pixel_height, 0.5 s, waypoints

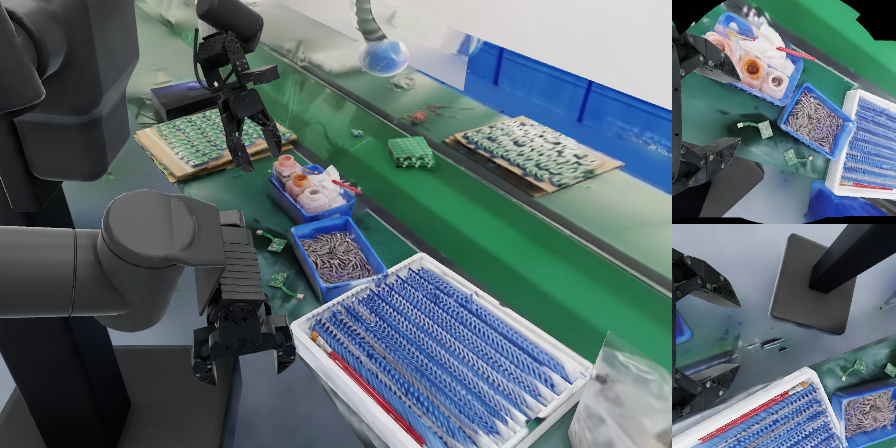R -108 587 493, -7 95 30, 97 0 24, 79. L -148 580 1044, 34 91 -25, -59 0 -81, 80. Camera 736, 1 58 82, 100 -1 0

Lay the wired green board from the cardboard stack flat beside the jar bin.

R251370150500500500501 L265164157500500500501
